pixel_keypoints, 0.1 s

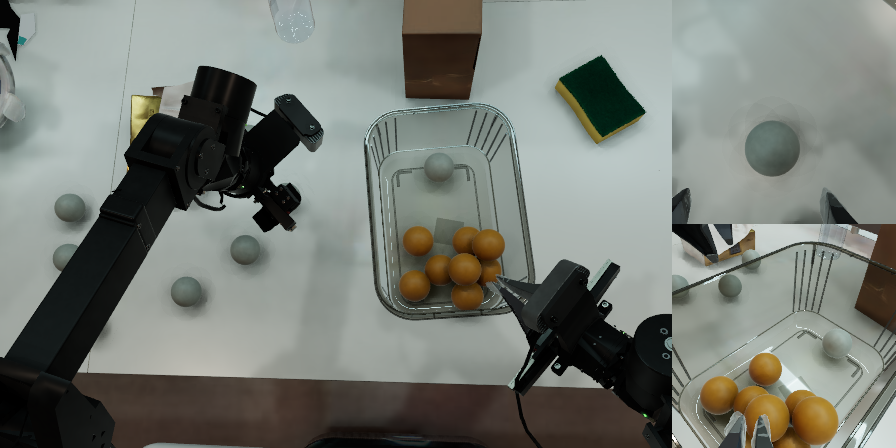R 186 70 703, -66 -49 57, 66 -75 12, 6. L -83 -51 805, 28 7 96, 62 75 -24, 58. Camera 845, -8 -26 -96

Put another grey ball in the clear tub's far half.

R765700516662621523679591524 L394420511456479508418409511
